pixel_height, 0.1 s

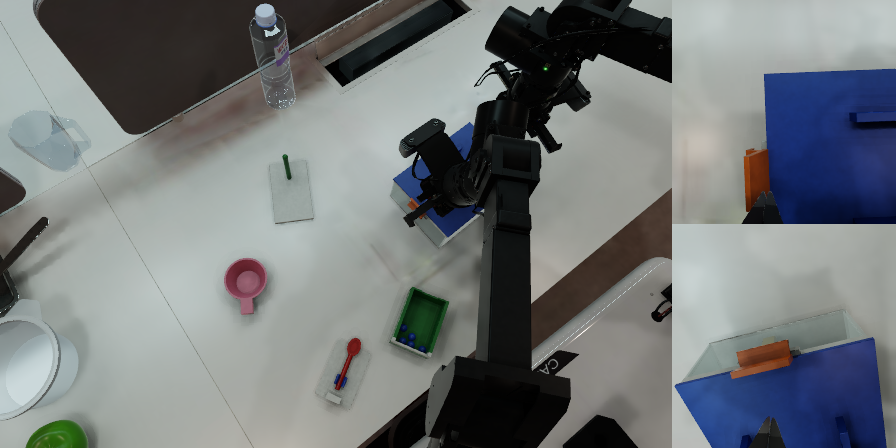R 287 645 420, 0 100 -1, 37 -1 -93, 0. L 150 646 307, -24 91 32, 80 1 59, 0. Camera 772, 0 93 37, 100 0 0

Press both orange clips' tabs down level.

R504135119500500500500 L429195119500500500500
